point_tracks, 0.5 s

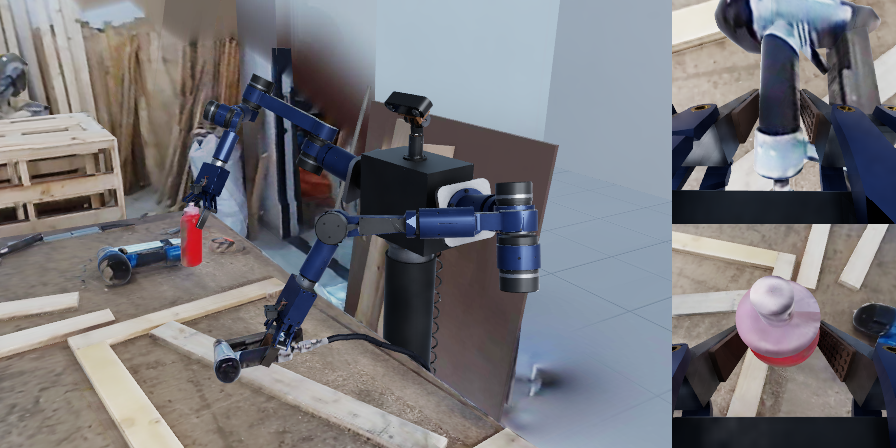R -414 -1 1741, -37 92 -13, -76 -22 61, 62. L -153 283 1310, -48 86 16, -31 -33 89, 37. Base. Camera 841, 0 -94 -34
0: (208.6, 185.6, 1.757)
1: (200.7, 226.9, 1.716)
2: (183.2, 220.5, 1.766)
10: (291.1, 308.1, 1.291)
11: (262.4, 348.1, 1.335)
12: (267.9, 361.9, 1.285)
base: (0.000, 0.000, 0.000)

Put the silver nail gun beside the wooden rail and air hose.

0: (208.6, 185.6, 1.757)
1: (198.0, 225.9, 1.724)
2: (185.7, 221.5, 1.759)
10: (251.8, 324.9, 1.300)
11: (227.3, 367.0, 1.338)
12: (229.7, 375.9, 1.307)
base: (0.000, 0.000, 0.001)
